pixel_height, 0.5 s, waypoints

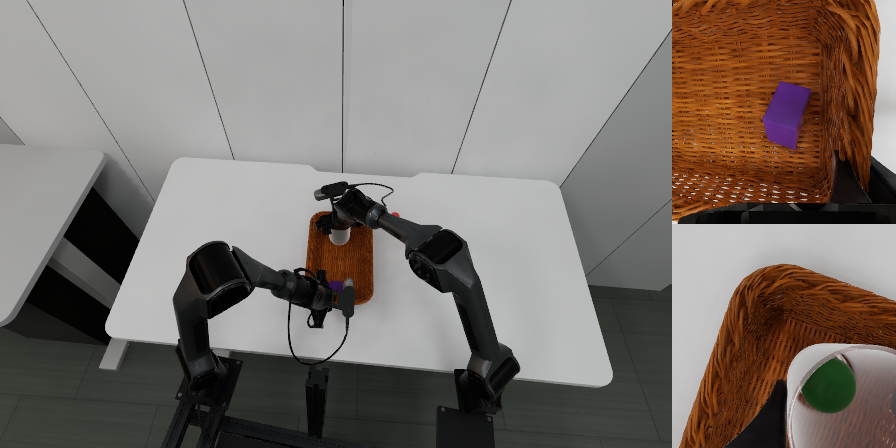R -4 909 594, -9 94 32, 96 0 28, 65. L -38 964 385, 20 95 25, -5 27 -96, 8. Camera 1012, -1 83 55, 100 2 0

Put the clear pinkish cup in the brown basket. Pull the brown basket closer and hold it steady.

R341230076500502501491 L327302049500501500492
